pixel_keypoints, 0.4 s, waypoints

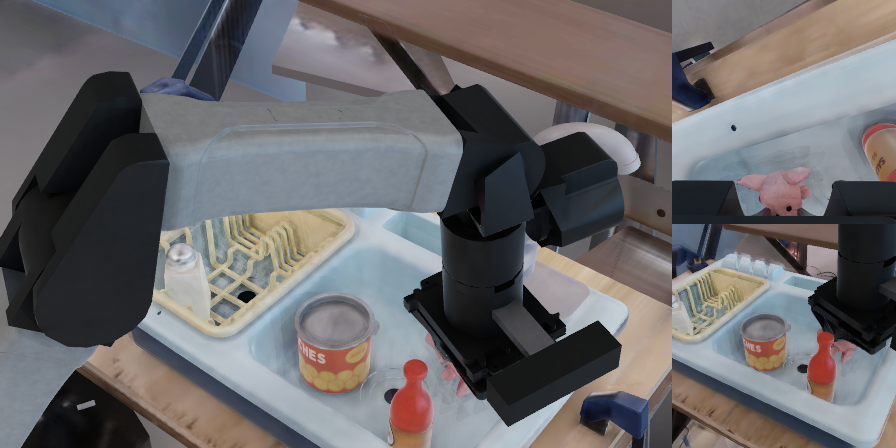R 97 96 844, 11 68 72, -88 40 -25, 18. Camera 687, 0 -77 -64

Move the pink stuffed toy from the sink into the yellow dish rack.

R546432456580573461563598463
